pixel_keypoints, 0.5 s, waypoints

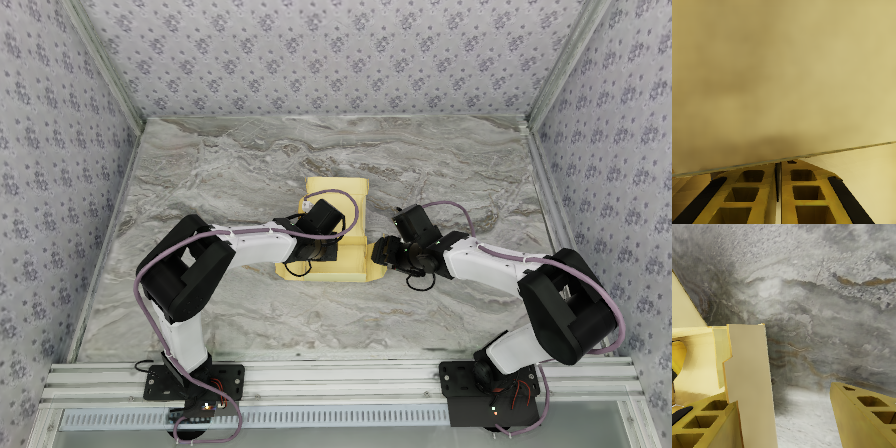R 127 81 1010, -32 13 94, 91 31 27, 53. L -30 58 1048, 21 9 97, 98 0 -21, 0. Camera 942, 0 -52 -86

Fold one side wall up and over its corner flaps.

R588539527533540478555559509 L475534500494538499483538500
